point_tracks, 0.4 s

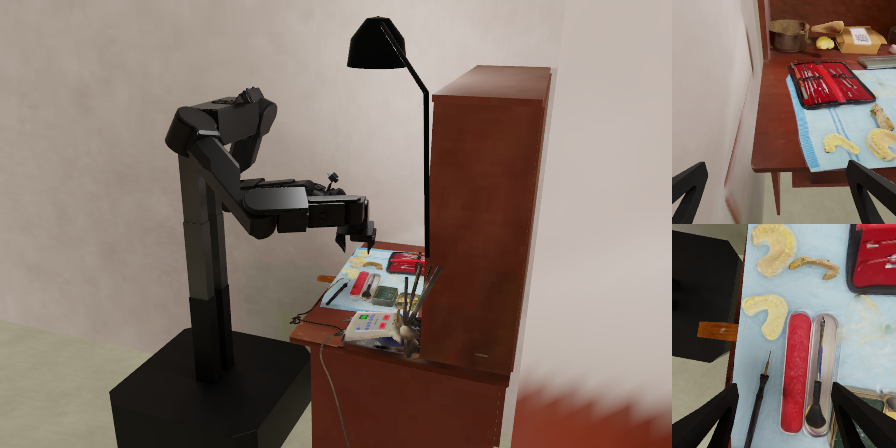R 62 77 1790, 4 76 65, 99 6 -14, 69. L 40 -52 2125, 88 44 -16, -33 34 -88, 99. Camera 804, 0 -94 -34
0: (355.6, 219.0, 1.713)
1: (342.0, 248.3, 1.797)
2: (371.1, 250.4, 1.784)
10: (317.7, 195.4, 2.145)
11: (341.7, 215.1, 2.072)
12: (352.1, 204.5, 2.177)

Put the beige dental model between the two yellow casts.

0: (356.6, 217.9, 1.699)
1: (343.5, 247.6, 1.784)
2: (373.1, 249.7, 1.768)
10: (317.7, 195.3, 2.144)
11: (341.7, 215.1, 2.072)
12: (352.2, 204.5, 2.177)
